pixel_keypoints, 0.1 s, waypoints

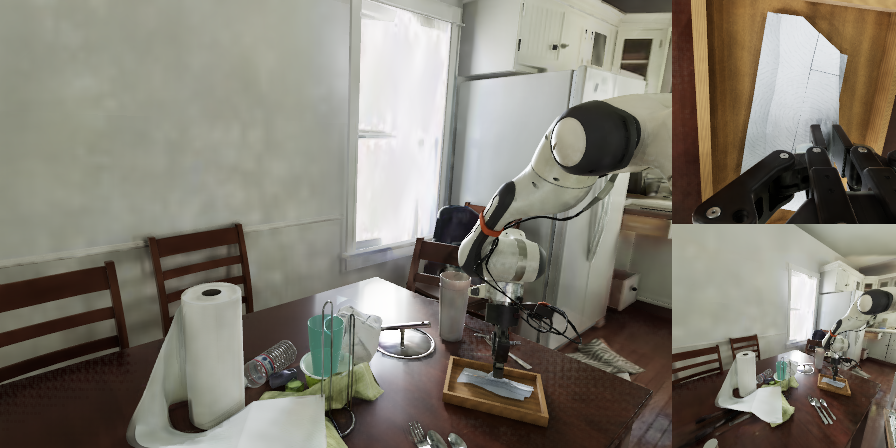R 391 358 949, -12 99 -11, -27 -14 -95, 9. Camera 605, 2 -98 -22

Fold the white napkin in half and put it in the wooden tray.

R663653497659728491661730500
